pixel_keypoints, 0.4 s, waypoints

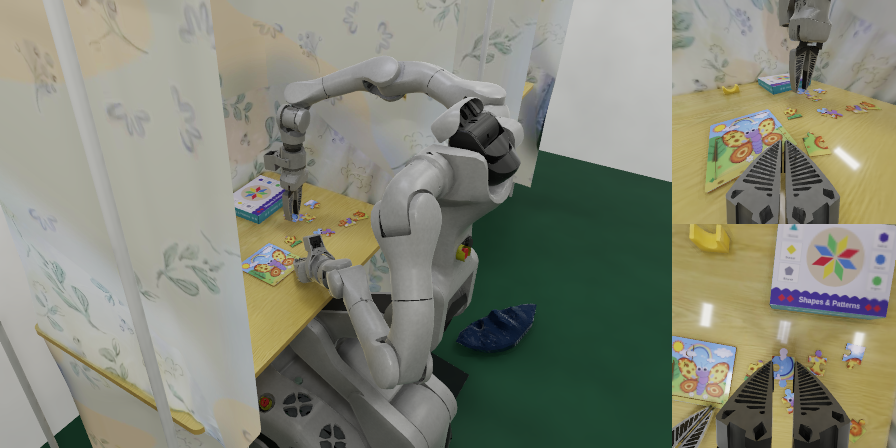R -141 -34 1824, -4 82 58, 45 -50 74, 36. L -109 113 1679, -36 -4 93, 91 -23 34, 4. Camera 1061, 0 -83 -56

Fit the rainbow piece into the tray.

R434455490427507490428494488 L476563500469554501459558499
